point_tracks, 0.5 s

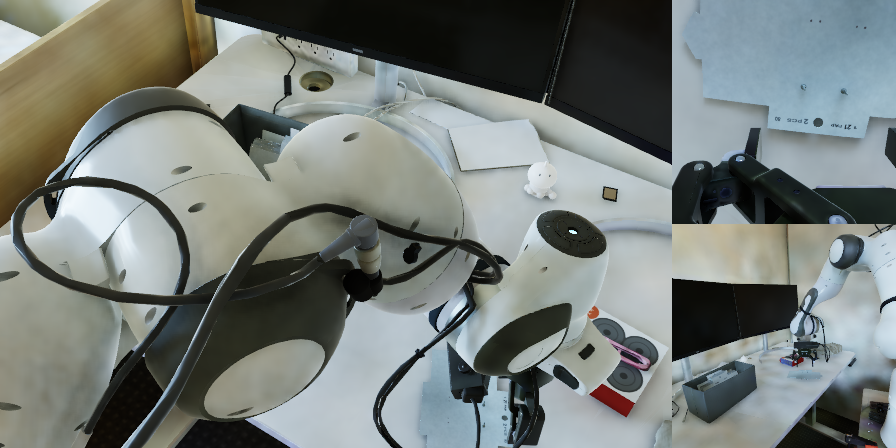R 227 240 975, -1 68 74, 3 -74 68, 88. Camera 915, 0 -67 -74
0: (527.7, 358.1, 0.886)
1: (515.5, 447.3, 0.938)
2: (504.6, 372.3, 1.011)

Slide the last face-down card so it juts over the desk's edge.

0: (528.2, 365.3, 0.896)
1: (511.4, 452.3, 0.948)
2: (509.6, 378.0, 1.020)
